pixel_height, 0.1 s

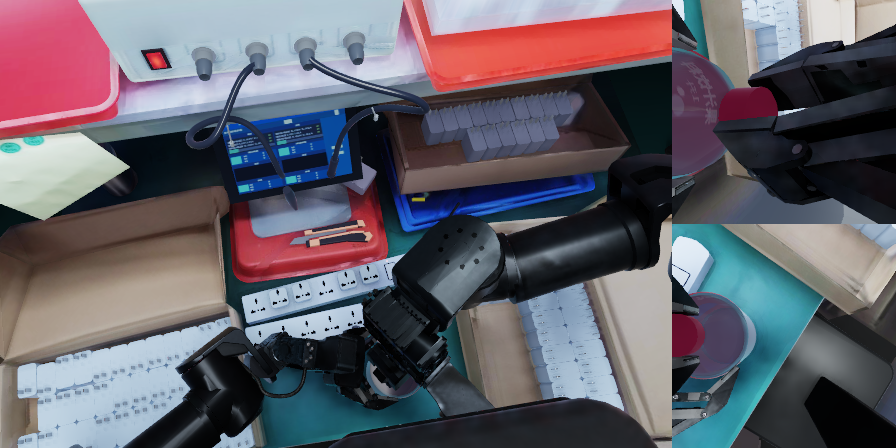R 100 719 40, 11 99 -12, -76 1 -65, 31. L 103 796 38, 93 36 -11, -12 0 -99, 90. Camera 918, 0 94 35, 100 0 0

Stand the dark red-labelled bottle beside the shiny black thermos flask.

R402366198499532500469 L398369122500495500460
